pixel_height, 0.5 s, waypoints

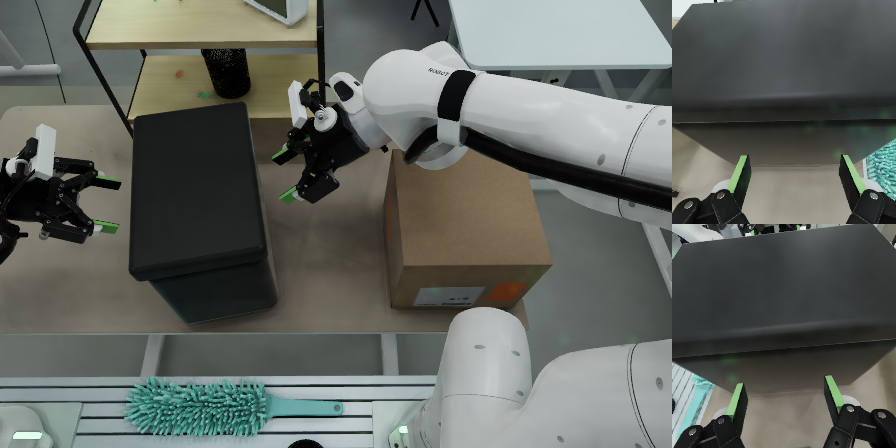R -95 634 469, -80 57 -17, -21 0 98, 82. L -359 635 414, 80 57 17, 20 0 -98, 82. Camera 839, 0 86 52, 100 0 0

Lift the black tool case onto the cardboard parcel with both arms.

R260184204500500500500 L141204202500500500500
